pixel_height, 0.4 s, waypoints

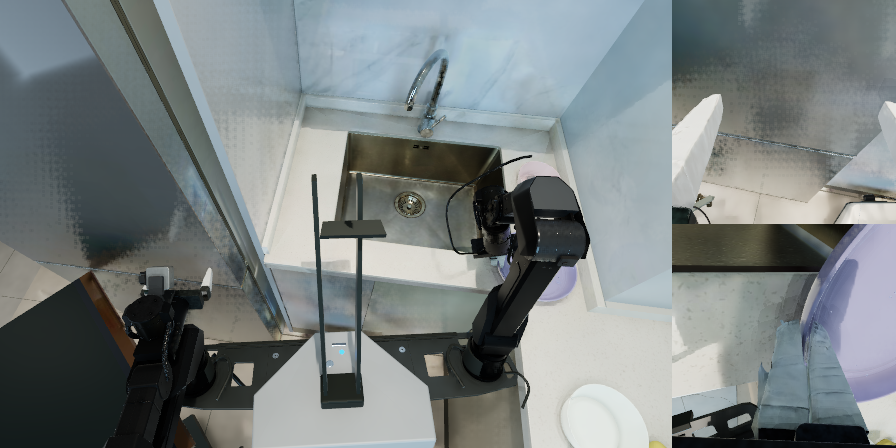R 426 878 387, 36 93 -3, 93 -36 -3, 4. L -327 764 305, -7 36 93, 100 5 6, 101. Camera 904, 1 87 50, 100 -1 0

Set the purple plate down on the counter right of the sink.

R448230053501478500496
